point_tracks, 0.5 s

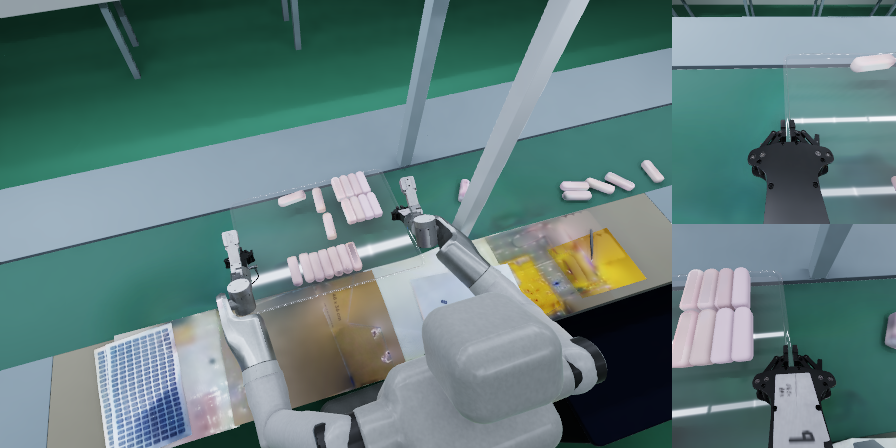R 216 -50 1365, -13 -29 95, 97 -21 7, 8. L -306 87 1279, -25 -42 87, 96 -24 15, 7. Camera 1168, 0 -54 -84
0: (411.3, 219.2, 1.252)
1: (396.3, 210.1, 1.364)
2: (404.2, 208.3, 1.366)
10: (240.4, 271.6, 1.174)
11: (243.1, 250.6, 1.281)
12: (234.6, 252.7, 1.277)

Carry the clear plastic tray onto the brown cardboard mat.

0: (411.4, 222.8, 1.241)
1: (397.5, 212.6, 1.353)
2: (403.2, 211.3, 1.355)
10: (238.4, 276.4, 1.162)
11: (239.9, 254.7, 1.268)
12: (233.5, 256.3, 1.264)
